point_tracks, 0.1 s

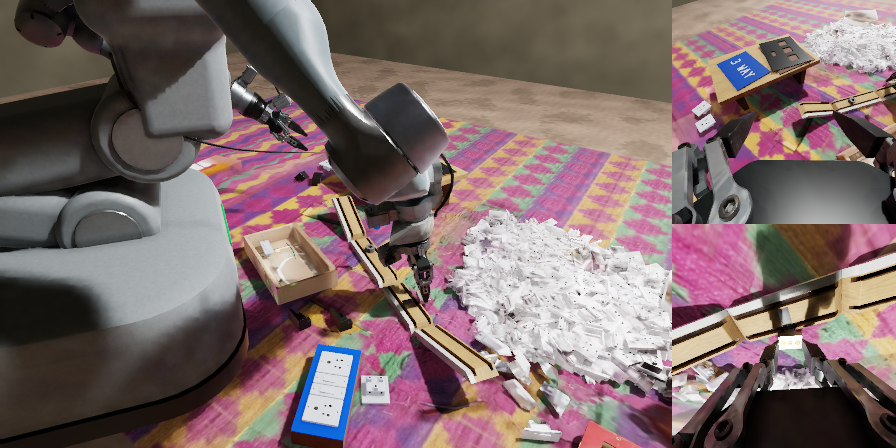R 190 151 978, 20 83 52, -11 -51 85, 34. L -79 -223 1236, 80 48 37, 6 54 -84, 101. Camera 663, 0 -86 -51
0: (417.3, 249.2, 0.915)
1: (426.8, 301.3, 0.955)
2: (420.1, 285.5, 1.001)
10: (270.4, 118.2, 1.192)
11: (307.7, 151.8, 1.185)
12: (307.3, 134.7, 1.287)

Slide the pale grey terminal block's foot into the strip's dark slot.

0: (416.2, 250.9, 0.912)
1: (423.3, 297.5, 0.967)
2: (420.1, 291.6, 0.984)
